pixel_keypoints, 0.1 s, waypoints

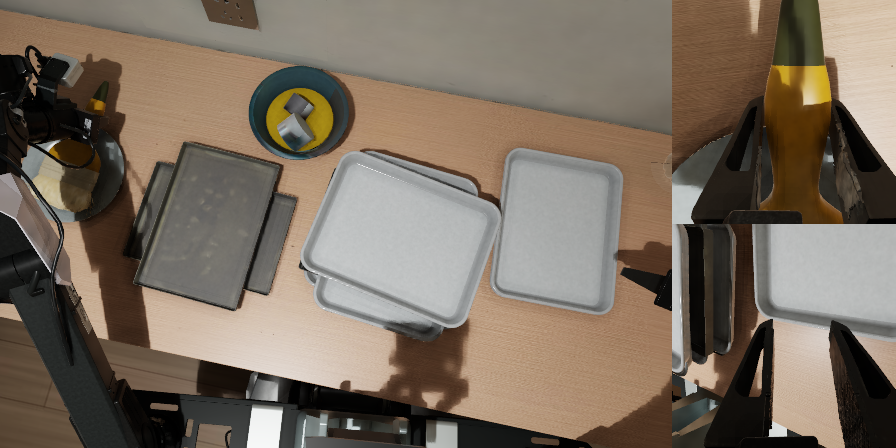R 410 72 693, -44 -26 86, 82 27 50, 28. L -422 -186 886, 18 -28 94, 95 32 -8, 34. Camera 865, 0 -21 -98

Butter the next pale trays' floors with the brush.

R879632501790574502807584499 L201332402267309403256301401
